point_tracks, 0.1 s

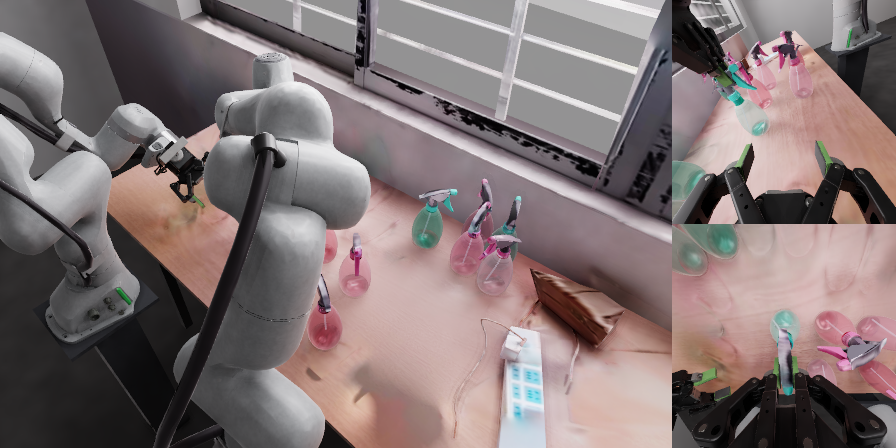R -137 -106 1268, 0 69 72, 75 48 -45, 18. L -324 -79 1340, 74 67 -10, -67 70 -24, 88. Camera 1049, 0 -68 -73
0: (278.8, 145.0, 1.181)
1: (277.3, 179.5, 1.277)
2: (287.8, 186.1, 1.259)
10: (185.3, 165.9, 1.353)
11: (202.0, 208.7, 1.327)
12: (230.8, 181.3, 1.353)

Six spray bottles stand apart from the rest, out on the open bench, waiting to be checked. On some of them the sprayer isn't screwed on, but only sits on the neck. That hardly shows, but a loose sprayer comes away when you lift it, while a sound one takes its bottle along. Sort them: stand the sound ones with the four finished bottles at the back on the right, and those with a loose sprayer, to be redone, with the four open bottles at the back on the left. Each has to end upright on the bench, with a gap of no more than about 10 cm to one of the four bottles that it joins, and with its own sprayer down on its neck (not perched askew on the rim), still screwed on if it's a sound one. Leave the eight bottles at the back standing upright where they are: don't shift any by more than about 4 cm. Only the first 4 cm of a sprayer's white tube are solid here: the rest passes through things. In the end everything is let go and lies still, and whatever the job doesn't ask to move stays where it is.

0: (279.4, 150.0, 1.194)
1: (272.6, 180.0, 1.299)
2: (293.8, 193.5, 1.264)
10: (213.4, 161.4, 1.374)
11: (231.5, 200.8, 1.336)
12: (258.7, 176.4, 1.383)
